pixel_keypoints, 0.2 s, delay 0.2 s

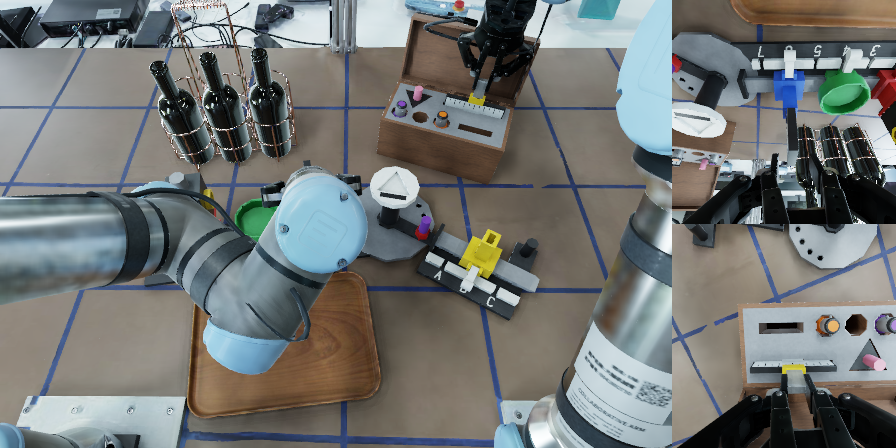R 284 -274 802, 1 55 84, -93 -30 20, 21. L -41 -62 642, -10 -21 97, -99 13 -7, 37. Camera 702, -1 -54 -84

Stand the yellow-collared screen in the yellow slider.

R677157435659256446648253442 L478457500457444500490437500
